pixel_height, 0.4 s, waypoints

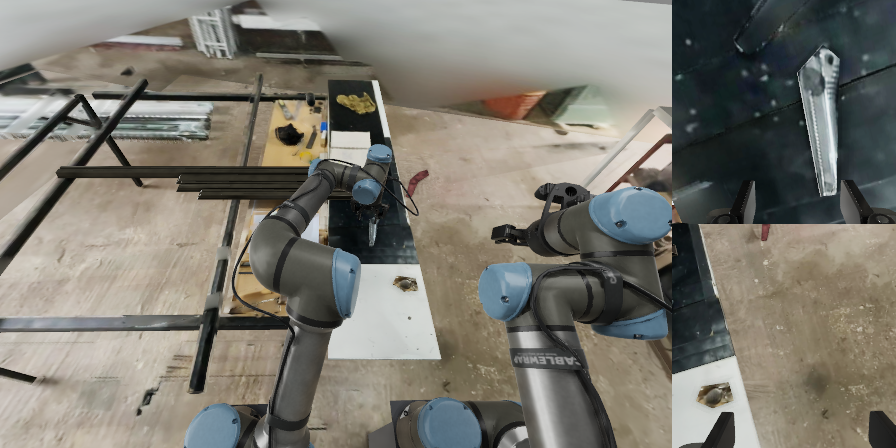R 433 549 384, 15 87 46, 95 -1 -30, 88. L 141 868 718, 0 100 0, 96 0 -27, 59. Camera 1027, 2 78 62, 100 -2 0

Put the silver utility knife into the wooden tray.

R518245479500500500500 L376217137500489500501
